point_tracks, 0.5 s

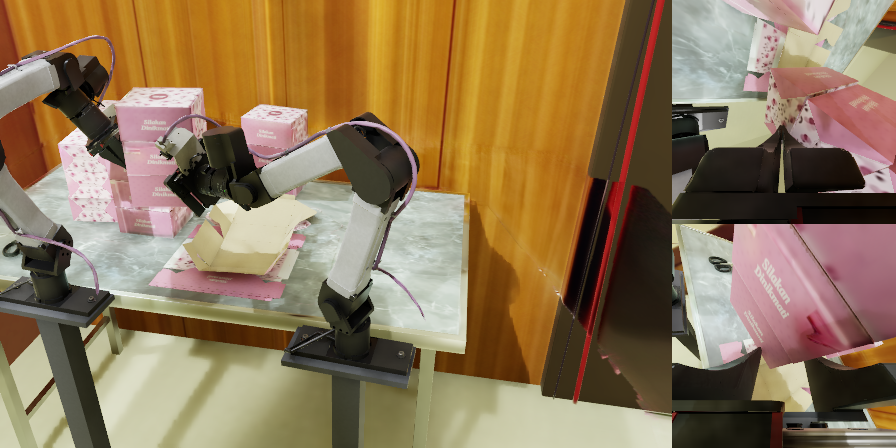R -286 -75 1234, -69 -15 70, 53 -77 36, 65. L -419 -114 1257, 56 67 49, 80 -60 -9, 0. Camera 760, 0 -87 -50
0: (227.9, 193.6, 1.149)
1: (180.9, 202.7, 1.219)
2: (206.7, 171.0, 1.249)
10: (87.2, 124.5, 1.198)
11: (135.3, 165.3, 1.257)
12: (127.9, 171.3, 1.258)

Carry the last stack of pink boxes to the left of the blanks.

0: (194.4, 202.7, 1.159)
1: (143.1, 213.0, 1.212)
2: (166.6, 180.2, 1.248)
10: (53.6, 144.9, 1.190)
11: (106.7, 179.7, 1.257)
12: (99.8, 186.1, 1.259)
